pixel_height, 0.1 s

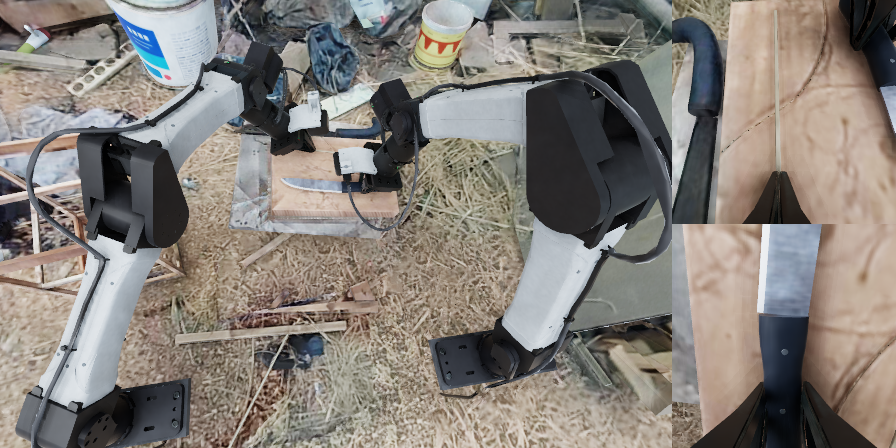R 93 579 350, -32 95 2, -15 -7 99, 25. L -32 558 434, 62 78 7, 2 7 -100, 2. Camera 797, 5 92 40, 100 -5 0

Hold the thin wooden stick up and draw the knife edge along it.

R365185221500500500475 L308149238498500502498
